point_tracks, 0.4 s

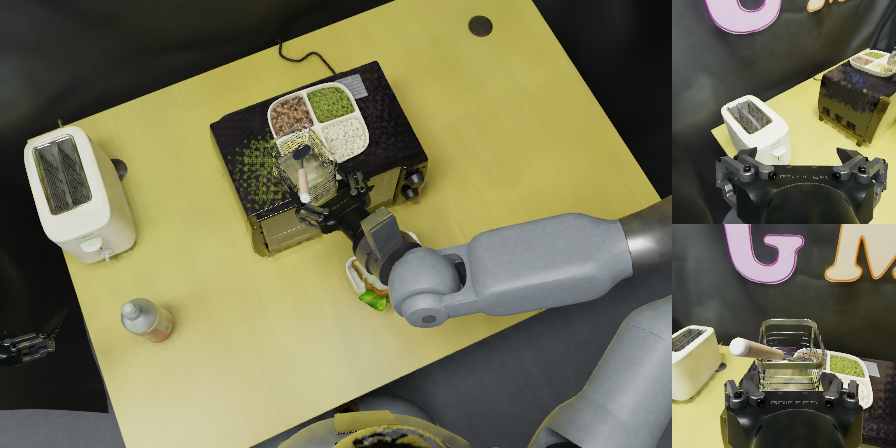R -43 -79 1005, -53 -57 63, 81 -56 18, 77. L -455 111 945, 22 -57 79, 95 29 -6, 102. Camera 1249, 0 -31 -95
0: (350.3, 216.6, 0.929)
1: (284.7, 191.5, 0.996)
2: (333.8, 158.8, 1.014)
10: (-18.0, 355.5, 0.850)
11: (72.6, 309.1, 0.942)
12: (-1.9, 285.1, 0.949)

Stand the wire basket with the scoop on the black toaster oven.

0: (379.6, 191.7, 0.935)
1: (326.9, 157.6, 1.008)
2: (356.2, 141.3, 1.017)
